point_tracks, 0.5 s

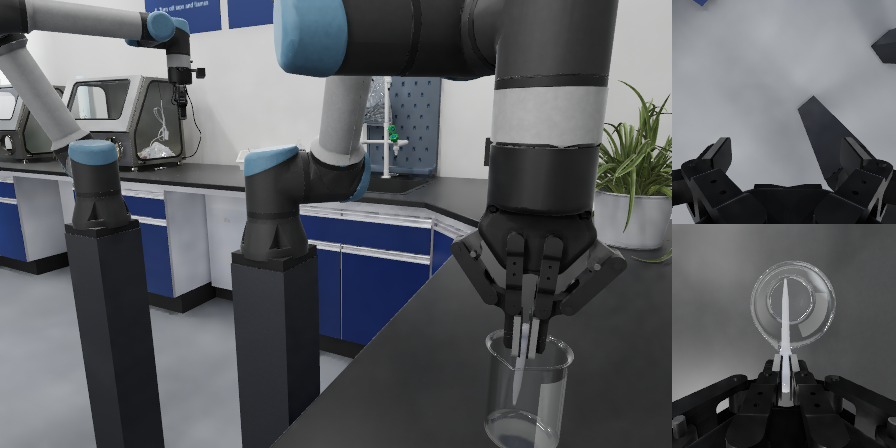R 157 90 376, 1 97 24, 93 8 -36, 5. L -508 -353 1505, 0 98 21, 34 19 -92, 85. Camera 310, -1 -97 -23
0: (538.8, 189.4, 0.348)
1: (508.5, 330.0, 0.381)
2: (541.4, 335.1, 0.372)
10: (180.3, 79.9, 1.480)
11: (183.2, 117.3, 1.456)
12: (182.4, 118.0, 1.553)

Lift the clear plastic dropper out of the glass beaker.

0: (549.3, -4.2, 0.350)
1: (522.4, 152.5, 0.381)
2: (548.6, 153.0, 0.374)
10: (180.3, 80.0, 1.480)
11: (183.2, 117.4, 1.456)
12: (182.4, 118.1, 1.553)
